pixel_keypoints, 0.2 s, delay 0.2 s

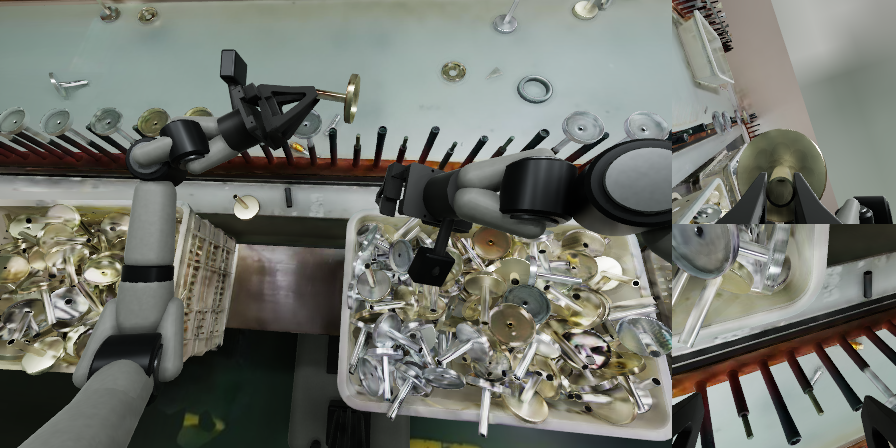R 106 -31 438, -29 2 96, -94 -21 -28, 83. L -38 -184 411, 92 -38 -12, -13 1 -99, 13. Base. Camera 651, -7 -30 -95

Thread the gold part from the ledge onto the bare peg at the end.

R641436494593457500543417444 L403363500473306516476315485
